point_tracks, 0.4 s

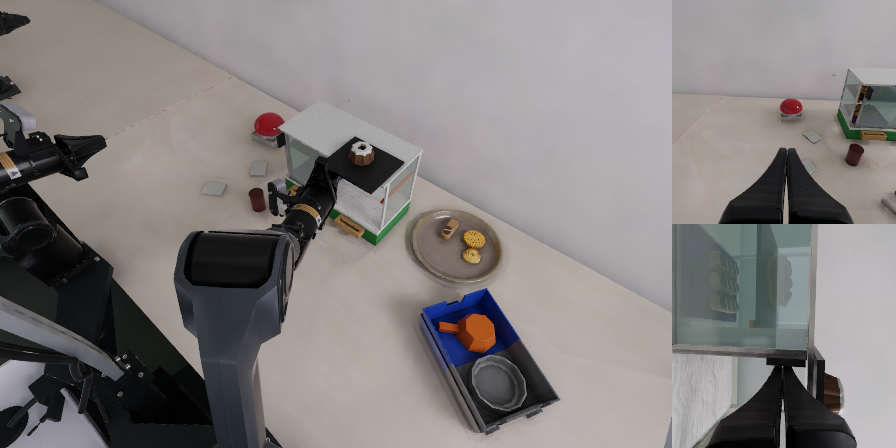R -6 -99 754, 36 -63 69, 7 -72 -69, 0. L -459 -157 710, 60 -46 66, 79 49 -38, 0. Camera 698, 0 -63 -78
0: (309.2, 211.3, 0.671)
1: (332.8, 179.5, 0.761)
2: (333.4, 171.5, 0.747)
10: (25.0, 164.5, 0.631)
11: (99.8, 144.6, 0.706)
12: (94.2, 140.4, 0.714)

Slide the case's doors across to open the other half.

0: (302.9, 207.9, 0.680)
1: (326.1, 177.3, 0.772)
2: (326.5, 169.4, 0.758)
10: (24.9, 164.5, 0.631)
11: (99.7, 144.5, 0.706)
12: (94.0, 140.3, 0.714)
